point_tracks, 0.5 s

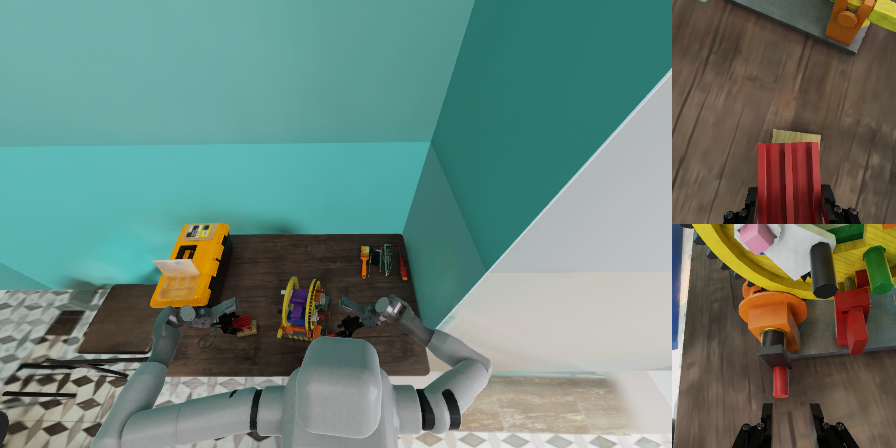R 15 456 1088, -72 51 47, 14 -56 82, 30. L -424 428 1090, 48 41 78, 33 73 -59, 51. Camera 1192, -1 -64 -77
0: (360.8, 320.9, 1.031)
1: (338.8, 335.5, 1.068)
2: (340.2, 324.9, 1.108)
10: (213.8, 320.3, 0.997)
11: (238.5, 331.6, 1.069)
12: (236.8, 315.7, 1.111)

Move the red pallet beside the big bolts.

0: (360.8, 320.8, 1.031)
1: (338.7, 335.5, 1.068)
2: (340.2, 324.9, 1.108)
10: (217.3, 317.6, 1.004)
11: (240.5, 326.6, 1.082)
12: (240.8, 319.9, 1.100)
